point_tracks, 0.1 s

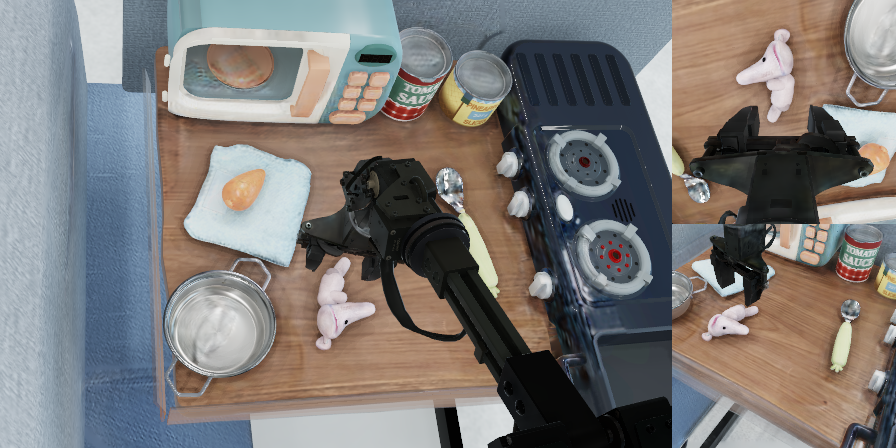R 6 35 764, -24 41 88, -97 -19 -17, 43. Camera 740, 23 -43 -87
0: (378.5, 205.7, 0.659)
1: (374.6, 268.1, 0.769)
2: (309.0, 255.4, 0.759)

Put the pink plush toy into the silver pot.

0: (376.4, 217.3, 0.676)
1: (372.6, 277.1, 0.786)
2: (308.0, 263.6, 0.776)
